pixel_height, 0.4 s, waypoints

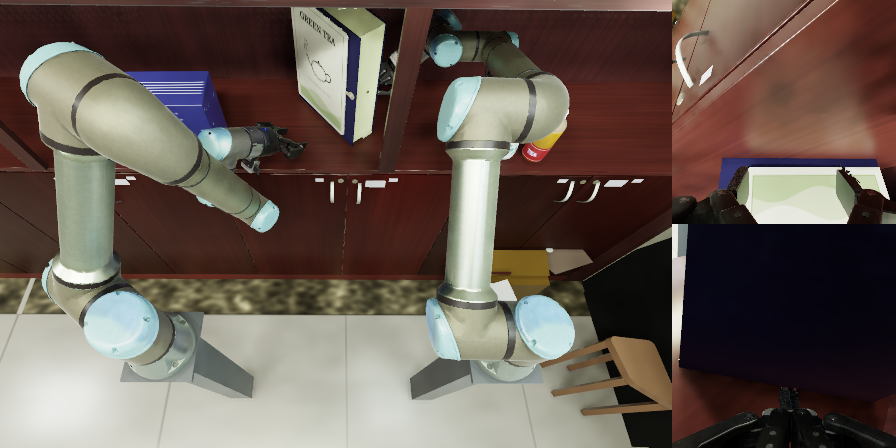R 105 882 947, -71 68 -17, -57 -42 71, 0. L -112 872 753, 52 61 60, -73 -4 68, 72. Camera 947, 1 88 48, 100 -1 0

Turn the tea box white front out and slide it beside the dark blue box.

R366093065500500500499 L329136075511489484501
